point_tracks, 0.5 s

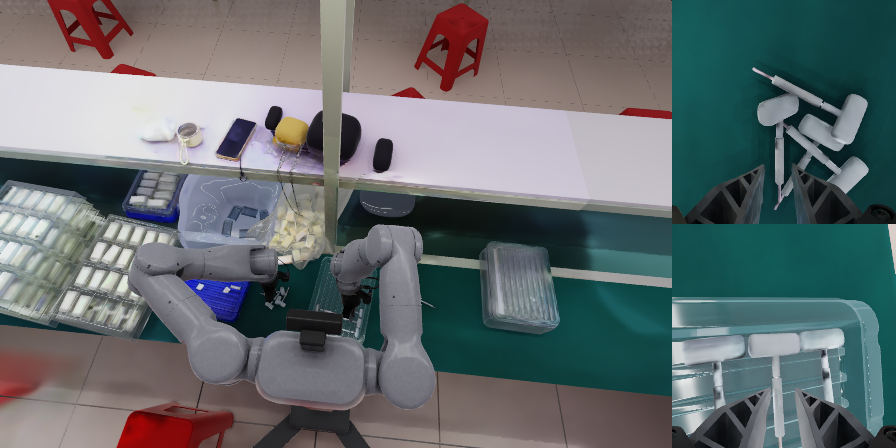R 57 334 1302, 7 82 56, -28 56 -78, 13. L -237 240 1336, -2 48 88, 12 87 -47, 16. Camera 1334, 1 -48 -88
0: (350.4, 293.5, 1.234)
1: (353.2, 314.1, 1.315)
2: (350.9, 321.2, 1.289)
10: (266.1, 278.3, 1.231)
11: (271.3, 294.4, 1.328)
12: (271.0, 285.1, 1.345)

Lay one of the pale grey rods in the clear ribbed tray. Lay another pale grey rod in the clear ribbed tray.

0: (350.4, 287.3, 1.205)
1: (353.1, 308.8, 1.286)
2: (350.8, 315.9, 1.260)
10: (267.2, 280.5, 1.252)
11: (272.0, 296.3, 1.349)
12: (271.7, 287.0, 1.366)
